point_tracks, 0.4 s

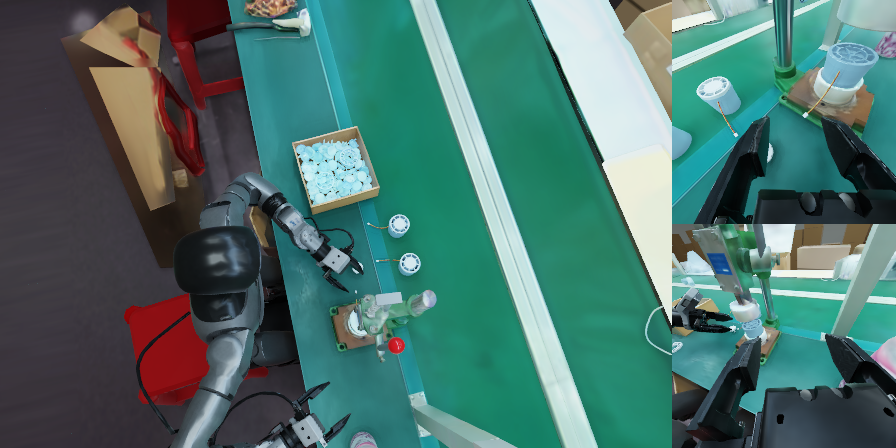R 0 381 946, 78 -49 40, 59 79 -18, 72. L 44 146 1133, 70 66 26, -63 75 -20, 55. Camera 1196, 0 -28 -96
0: (290.2, 439.2, 0.898)
1: (323.4, 382.9, 0.954)
2: (348.5, 419.7, 0.938)
10: (319.8, 250.6, 1.102)
11: (344.0, 291.8, 1.126)
12: (362.0, 269.3, 1.141)

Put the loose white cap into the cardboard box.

0: (290.3, 439.2, 0.898)
1: (323.3, 382.8, 0.955)
2: (348.6, 419.8, 0.938)
10: (325.9, 236.4, 1.126)
11: (349.1, 276.0, 1.159)
12: (365.5, 254.1, 1.176)
